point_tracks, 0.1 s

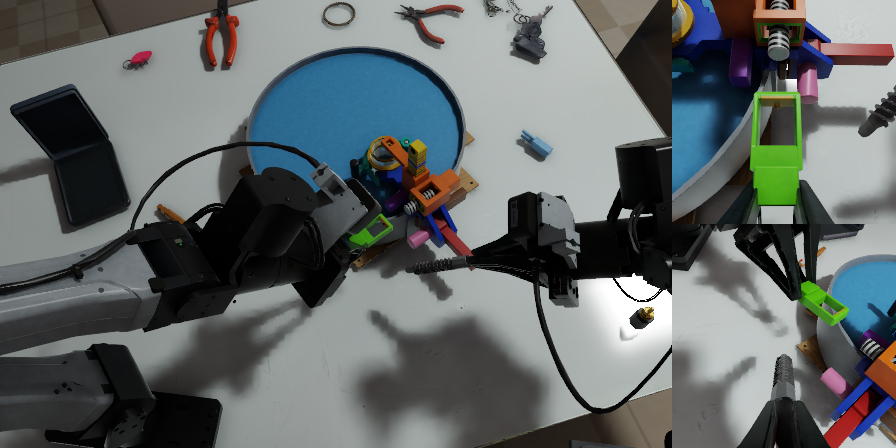R 161 37 652, -87 10 49, 7 -94 33, 9. L 16 25 704, 63 -7 77, 59 69 -42, 18. Camera 737, -7 -47 -88
0: (605.7, 249.3, 0.594)
1: (485.3, 271.6, 0.648)
2: (485.1, 245.5, 0.657)
10: (276.7, 257.8, 0.612)
11: (359.6, 257.5, 0.696)
12: (340.1, 234.4, 0.712)

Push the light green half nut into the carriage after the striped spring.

0: (605.6, 249.4, 0.594)
1: (485.1, 267.5, 0.649)
2: (485.0, 249.7, 0.656)
10: (285.5, 253.3, 0.615)
11: (362.7, 249.4, 0.703)
12: (350.2, 234.9, 0.713)
